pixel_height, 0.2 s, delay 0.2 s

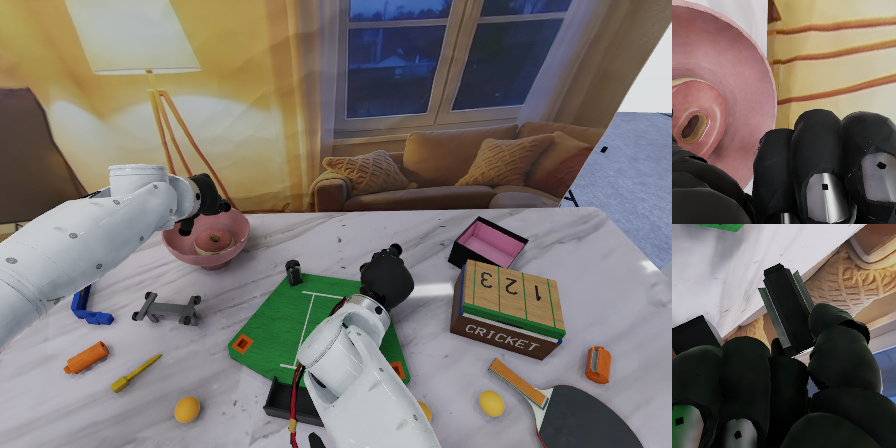R 85 506 402, -16 56 81, -97 7 -24, 29, tips -57 -110 191, -45 -149 201, -50 -116 104, -25 -109 113, -14 -106 107. L -334 459 536, -56 76 32, 49 0 87, 86, tips -54 87 212, -40 192 217, -23 116 122, -2 110 119, 11 106 111. Camera 619, -1 69 72, 100 2 0

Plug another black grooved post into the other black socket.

R376269103483523505471t500500500 L195208161500500500502t500500500i500500500
